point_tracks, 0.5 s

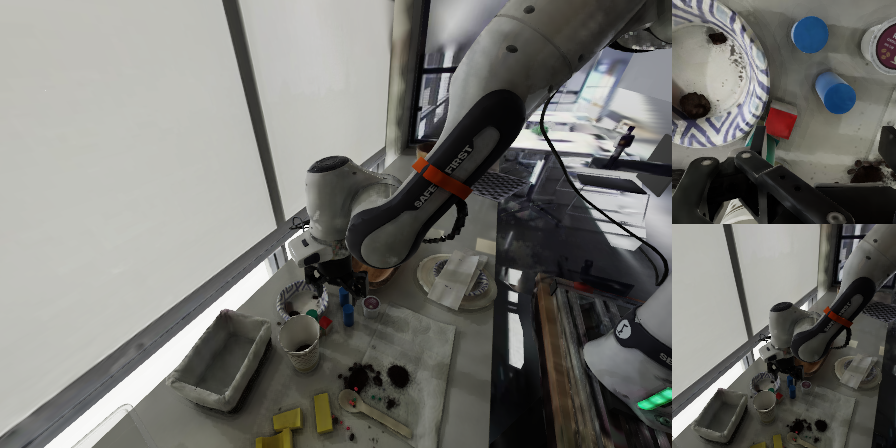R 4 184 573, 5 82 57, 94 15 -29, 84. Camera 579, -6 -83 -56
0: (335.0, 263.3, 0.504)
1: (317.9, 293.8, 0.588)
2: (358.0, 304.1, 0.557)

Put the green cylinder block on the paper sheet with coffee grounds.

0: (308.5, 271.8, 0.490)
1: (294.3, 302.3, 0.573)
2: (336.1, 313.3, 0.541)
